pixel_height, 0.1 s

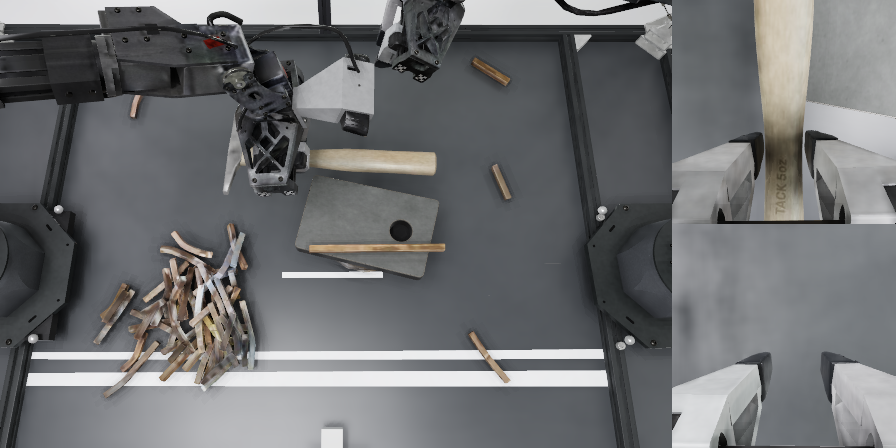R 56 551 410, -48 87 6, 13 0 99, 27. L -53 567 261, 20 98 0, -3 0 -100, 23. Camera 704, -1 96 29, 100 1 0

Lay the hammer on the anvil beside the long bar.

R380040160501501503501 L331172138501506500477
